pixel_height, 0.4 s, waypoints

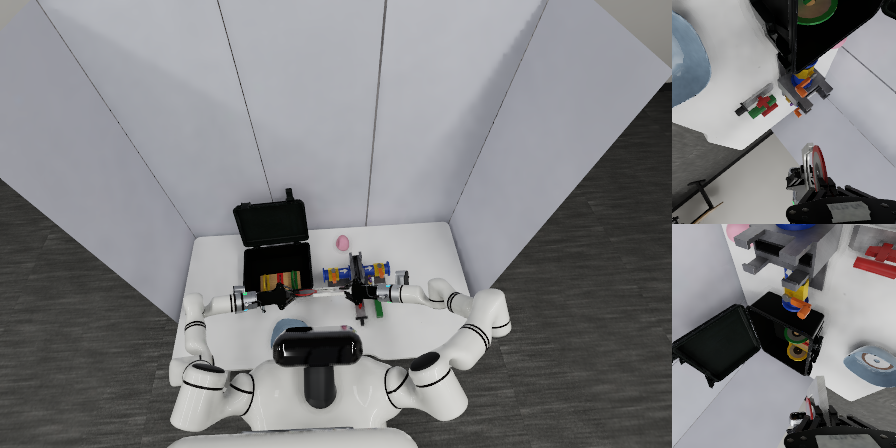R 6 1128 483, -88 41 23, 5 58 -81, 10. L -155 1121 468, 94 25 25, -6 -58 81, 3. Camera 1376, -1 83 56, 100 2 0

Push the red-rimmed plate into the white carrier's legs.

R343290248500500500490 L299294254500500500497
